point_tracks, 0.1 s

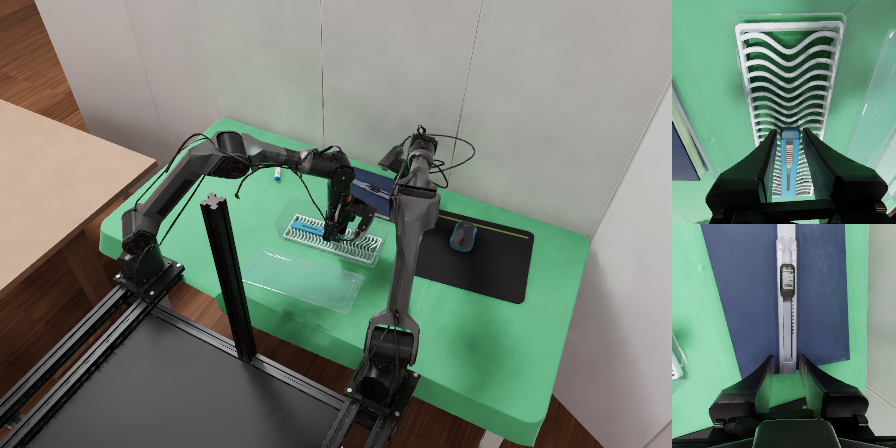R 183 -63 1480, -10 55 83, 57 -65 50, 31. L 8 30 1399, 0 70 72, -37 66 -65, 30. Camera 1054, 0 -69 -72
0: (412.6, 173.6, 1.381)
1: (398.2, 207.0, 1.467)
2: (407.6, 195.2, 1.493)
10: (339.5, 202.0, 1.313)
11: (335.5, 242.3, 1.383)
12: (342.5, 229.2, 1.415)

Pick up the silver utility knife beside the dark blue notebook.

0: (412.0, 175.0, 1.384)
1: (400.1, 205.8, 1.476)
2: (405.3, 199.3, 1.490)
10: (337.1, 185.5, 1.278)
11: (334.6, 228.1, 1.347)
12: (341.2, 214.9, 1.380)
